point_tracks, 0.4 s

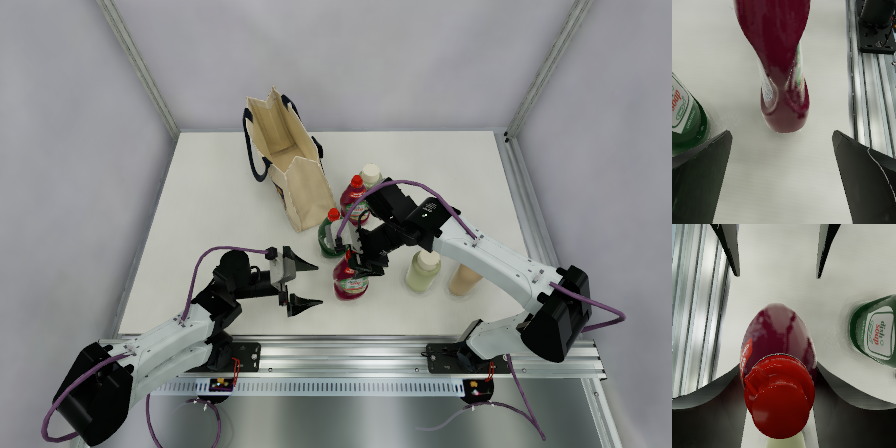R 41 96 819, -68 48 56, -18 -84 51, 45. L -47 141 859, 98 -8 17, 15 86 -49, 85. Camera 938, -1 -52 -86
0: (395.4, 242.9, 0.752)
1: (357.1, 280.2, 0.802)
2: (351.2, 253.9, 0.835)
10: (264.3, 289.3, 0.838)
11: (318.8, 305.3, 0.834)
12: (313.3, 263.6, 0.884)

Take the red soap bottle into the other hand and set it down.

0: (396.3, 244.7, 0.756)
1: (357.1, 273.5, 0.817)
2: (355.3, 265.5, 0.828)
10: (279.5, 290.7, 0.837)
11: (335.5, 301.7, 0.836)
12: (325.1, 261.2, 0.887)
